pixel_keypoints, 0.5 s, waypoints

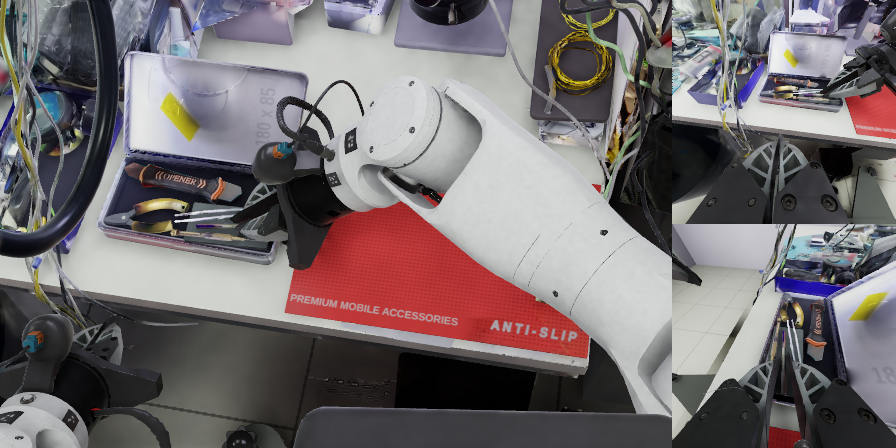R -99 -1 936, -69 29 66, 4 -90 43, 14. L -214 95 852, 11 -41 91, 99 0 -12, 0. Camera 856, -10 -44 -89

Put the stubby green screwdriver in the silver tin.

R484436489404511491406472489 L229759500287649500267649500
